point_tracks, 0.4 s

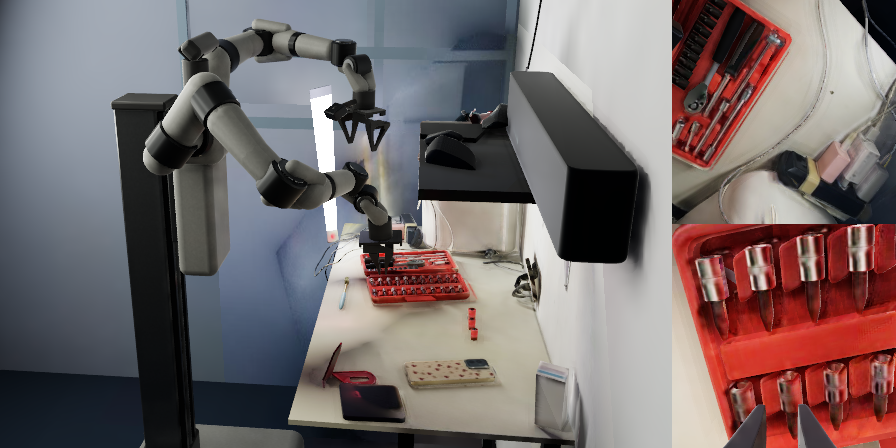R 113 111 1908, 8 91 41, 99 -4 -10, 12. L 66 -205 1980, -2 94 35, -62 -29 73, 89. Camera 825, 0 -94 -34
0: (380.0, 224.8, 1.858)
1: (376.1, 269.8, 1.909)
2: (389.1, 269.4, 1.906)
10: (363.9, 95.6, 1.938)
11: (348.4, 138.2, 2.020)
12: (376.3, 147.6, 1.940)

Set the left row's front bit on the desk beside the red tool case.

0: (378.1, 223.2, 1.887)
1: (371.3, 268.9, 1.930)
2: (384.6, 268.6, 1.930)
10: (363.8, 95.6, 1.938)
11: (348.4, 138.3, 2.020)
12: (376.3, 147.6, 1.941)
